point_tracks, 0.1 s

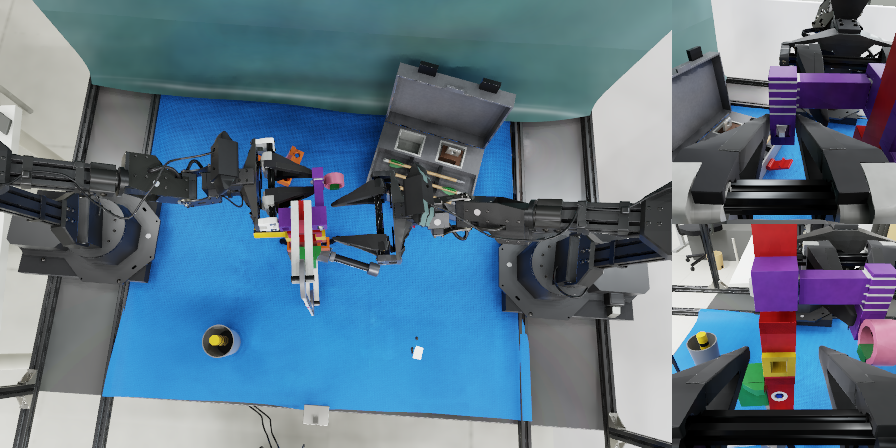R 5 -5 788, -99 7 12, -4 -97 25, 51. L -39 -70 791, 100 -6 6, 8 95 -29, 18. Camera 1047, 1 -25 -97
0: (412.2, 215.8, 0.774)
1: (339.8, 242.1, 0.779)
2: (338.1, 200.5, 0.797)
10: (239.8, 186.1, 0.784)
11: (313.4, 192.6, 0.786)
12: (312.0, 171.6, 0.797)

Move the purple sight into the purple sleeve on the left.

0: (401.7, 217.0, 0.768)
1: (329.0, 244.3, 0.771)
2: (326.9, 201.9, 0.789)
10: (239.8, 186.0, 0.784)
11: (313.0, 187.6, 0.788)
12: (312.3, 176.4, 0.794)
